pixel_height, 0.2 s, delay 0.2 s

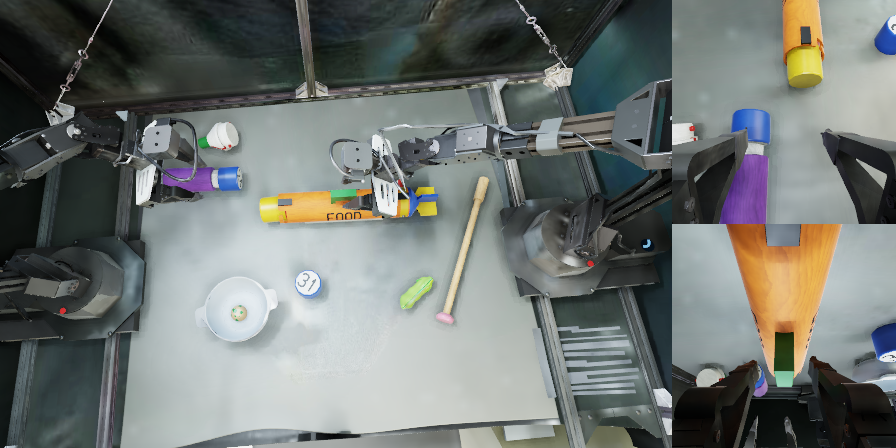R 12 744 312, -69 73 -2, 4 1 -100, 44. L -275 713 330, 67 74 2, 4 0 -100, 60. Camera 835, -1 95 32, 100 1 0

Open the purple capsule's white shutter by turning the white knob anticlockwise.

R347196090499499500501 L173176115498500490501
